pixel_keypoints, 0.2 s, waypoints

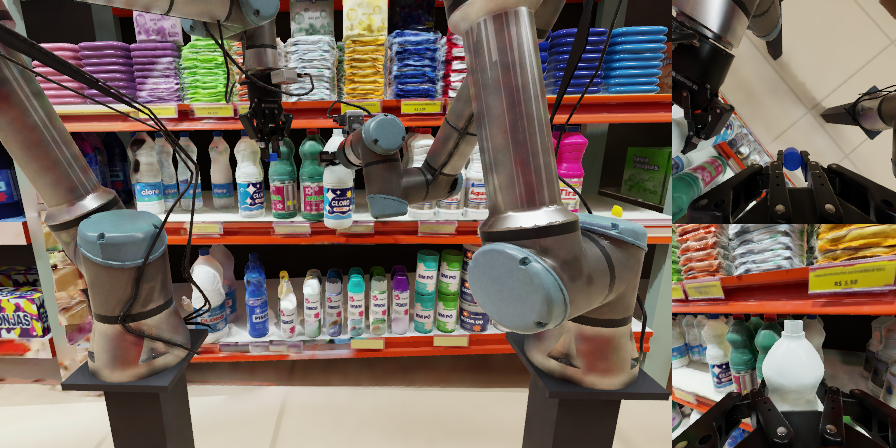R 5 -159 1010, -28 3 96, 96 -9 28, 65. L -147 -160 877, 7 98 20, -67 20 -72, 27. Camera 866, -2 -97 -25

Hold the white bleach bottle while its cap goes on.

R516395500493410506510408494 L429305492431389505438389483
